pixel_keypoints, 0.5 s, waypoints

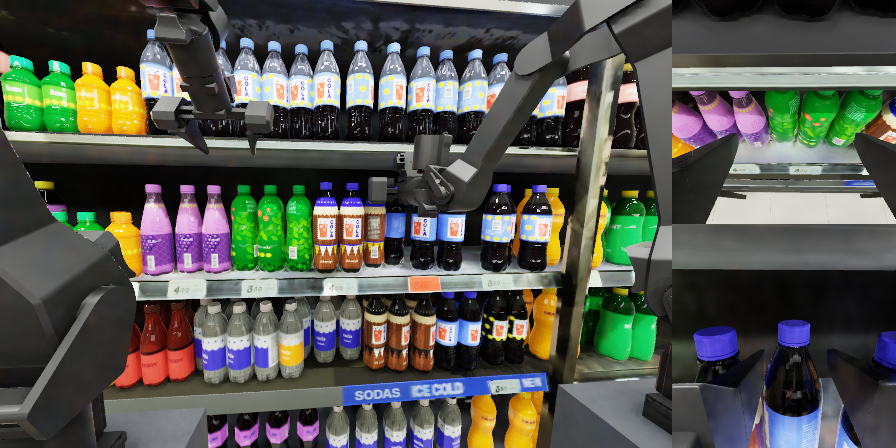R 169 -89 614, -1 -17 99, 100 0 1, 45. L -211 -148 456, -8 55 83, 100 0 9, 86. Camera 194, 1 -99 -11

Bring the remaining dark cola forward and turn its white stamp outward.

R571452581552450567565450565 L371295500421391500366388500
